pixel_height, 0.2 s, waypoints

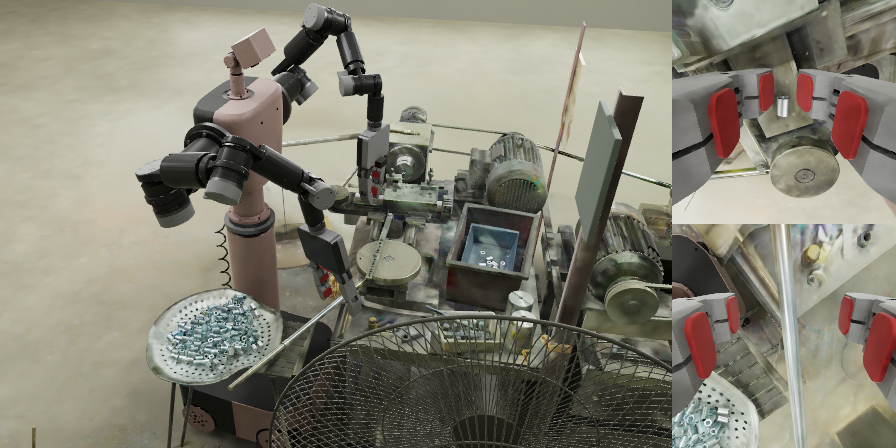R 14 1189 1337, 23 97 2, 65 -14 -75, 106. L 119 1131 1807, -1 100 0, -57 0 -82, 29. Camera 1318, 0 56 83, 100 0 0

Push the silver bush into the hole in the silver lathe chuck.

R341303129 L371199185500500500501
